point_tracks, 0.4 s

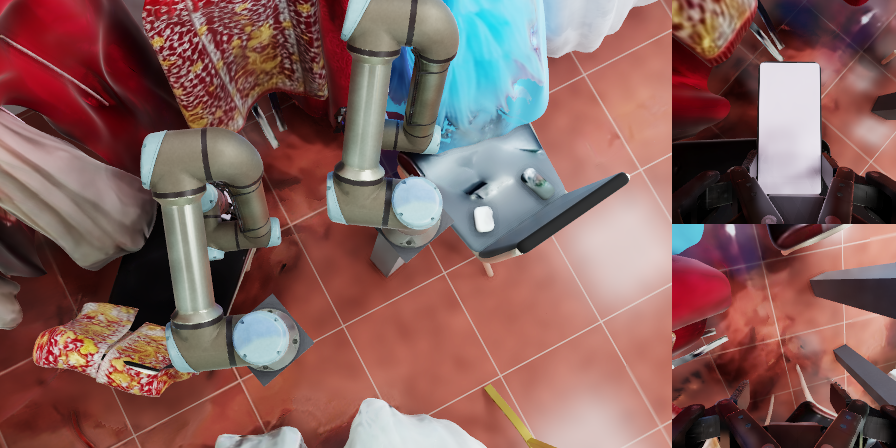R 15 -218 2325, -25 38 89, 28 91 -31, 87. L -324 -49 2365, 4 5 100, 93 36 -6, 69. Camera 2888, 0 -16 -99
0: (352.9, 125.9, 2.219)
1: (336.1, 129.9, 2.342)
2: (346.7, 163.5, 2.309)
10: (214.8, 203.5, 2.246)
11: (237.1, 212.3, 2.363)
12: (208.4, 201.2, 2.368)

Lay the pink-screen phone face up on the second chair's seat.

0: (323.0, 130.9, 2.183)
1: (300.7, 134.6, 2.298)
2: (319.0, 167.4, 2.278)
10: (245.9, 181.4, 2.224)
11: (260.4, 192.9, 2.340)
12: (249.1, 180.4, 2.346)
